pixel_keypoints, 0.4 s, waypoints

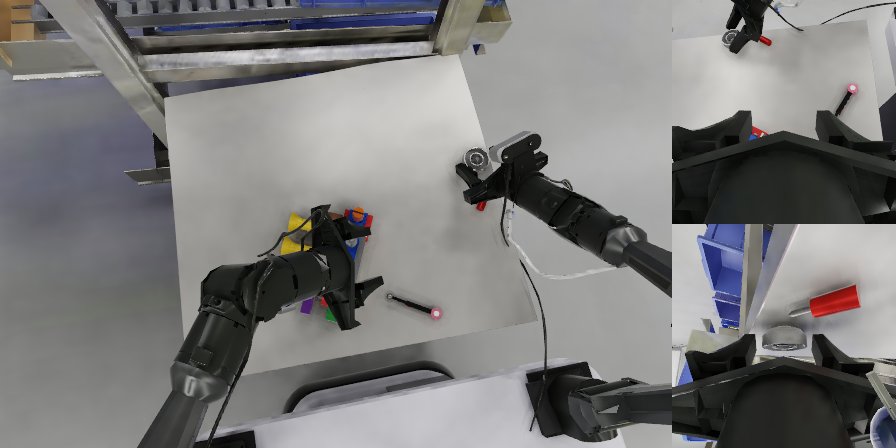R 263 -114 791, -39 -49 78, -88 45 -15, 61. L 44 47 606, 63 -10 77, 24 97 -7, 59. Camera 750, 1 -27 -96

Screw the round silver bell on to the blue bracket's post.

R689449505658394503624421505 L474574500538589500524511500
